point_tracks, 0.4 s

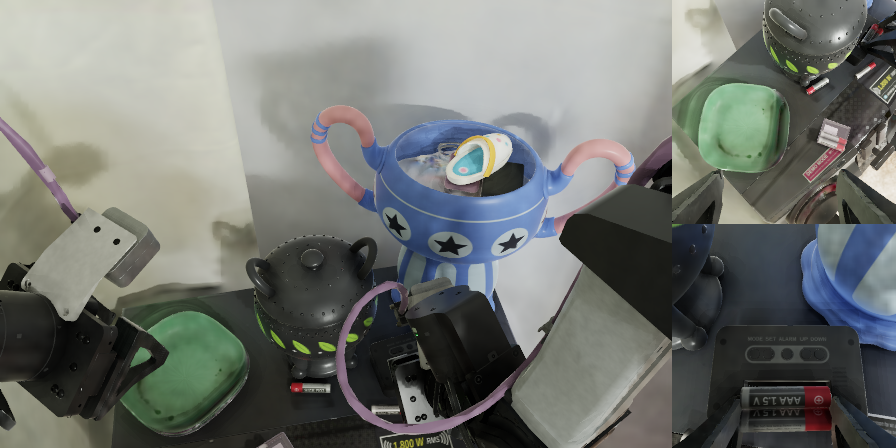R 93 153 684, -19 2 98, 95 -25 19, 44. L -166 90 504, 39 17 90, 81 40 -43, 58. Camera 652, -3 -67 -74
0: (466.3, 394.5, 0.566)
1: (395.1, 376.1, 0.678)
2: (450.2, 358.9, 0.690)
10: (-7.9, 335.8, 0.396)
11: (159.7, 362.2, 0.488)
12: (93.7, 314.9, 0.521)

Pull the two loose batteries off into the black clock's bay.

0: (464.5, 392.2, 0.566)
1: (399.4, 371.6, 0.680)
2: (445.4, 358.2, 0.689)
10: (-7.9, 335.8, 0.396)
11: (159.7, 362.2, 0.488)
12: (93.7, 315.0, 0.521)
